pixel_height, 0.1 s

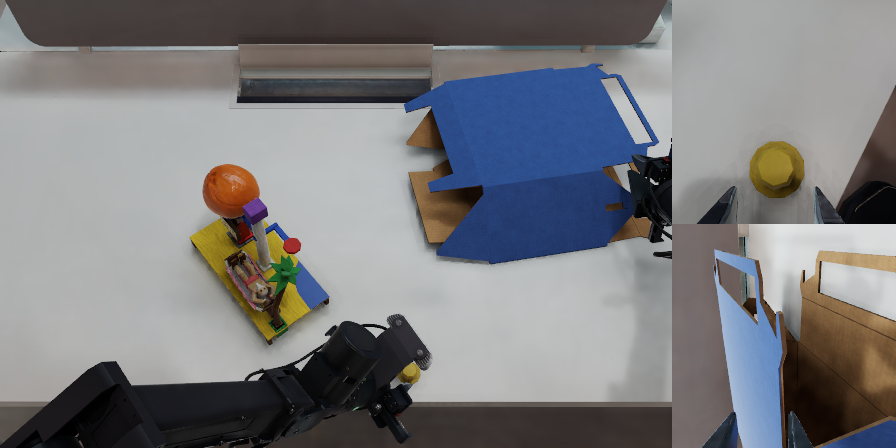R 454 764 582, -15 41 90, 6 91 -40, 27. L 79 838 284, 60 71 36, 52 0 -86, 40. Camera 867, -1 85 53, 100 1 0

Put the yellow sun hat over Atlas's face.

R637167104500500500501 L399372026501498500501
